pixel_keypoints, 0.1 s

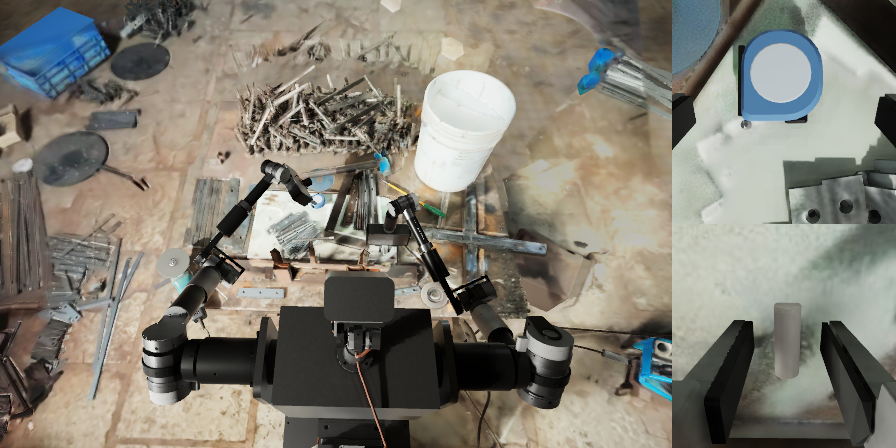R 186 100 1486, 1 51 86, 100 2 -2, 26. L -104 -114 1531, 42 25 87, 48 76 -44, 75. Camera 1364, -1 -51 -86

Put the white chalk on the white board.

R551516500543538500553539500 L459441499479468501470446497
